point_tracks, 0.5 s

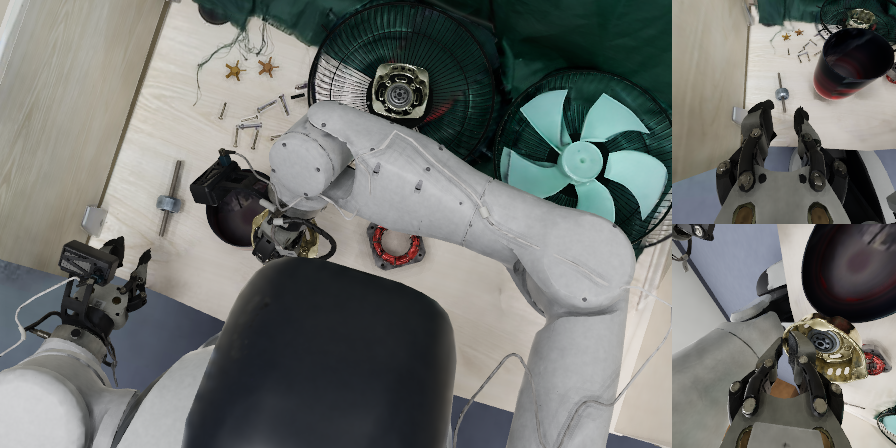R -94 48 1144, -32 55 77, 50 -60 63, 7. L -291 42 1200, 31 -75 59, 94 34 -5, 26. Camera 1321, 0 -15 -99
0: (291.9, 209.5, 1.052)
1: (261.9, 265.1, 1.136)
2: (272.9, 252.7, 1.153)
10: (93.2, 321.8, 1.130)
11: (148.0, 259.1, 1.199)
12: (118.4, 248.0, 1.202)

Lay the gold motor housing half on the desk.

0: (316.5, 238.8, 1.049)
1: (298.3, 296.8, 1.134)
2: (303.3, 285.7, 1.147)
10: (93.2, 321.8, 1.130)
11: (148.1, 259.1, 1.199)
12: (118.1, 247.9, 1.202)
